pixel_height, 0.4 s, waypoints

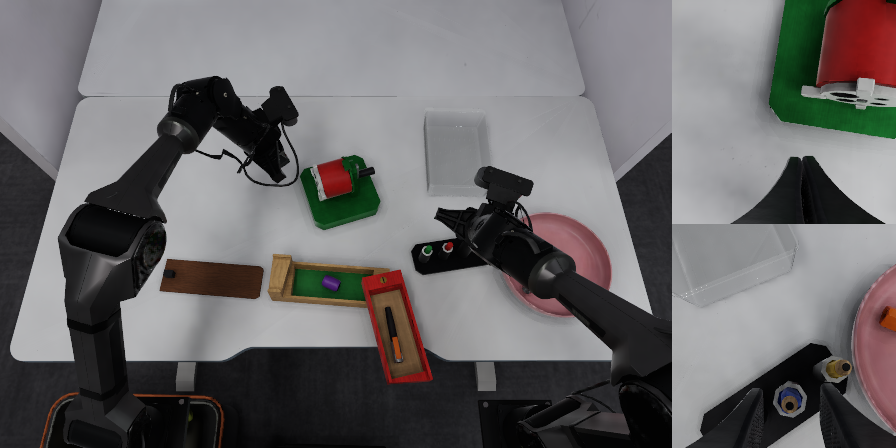R 250 741 324, 19 87 45, 92 0 -39, 30. L -103 750 467, 38 92 10, 43 -8 -90, 0. Camera 876, 0 91 41, 100 0 0

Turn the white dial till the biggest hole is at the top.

R481227136500500500501 L292156131508512498501
